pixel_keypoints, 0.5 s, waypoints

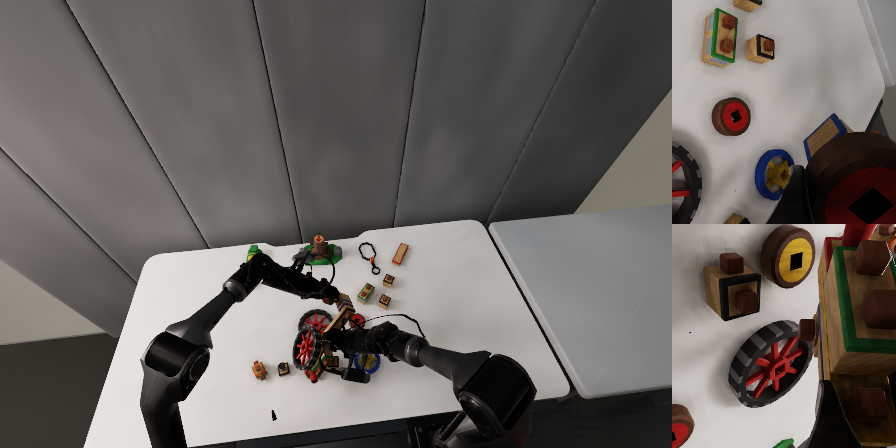R -14 322 867, -61 31 73, -78 -38 -50, 31. L -18 191 873, 77 38 50, 60 -19 -78, 51. Camera 1007, -3 -65 -76

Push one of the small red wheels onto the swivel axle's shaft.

R524675500498679491492677509 L458587499498607517491608481
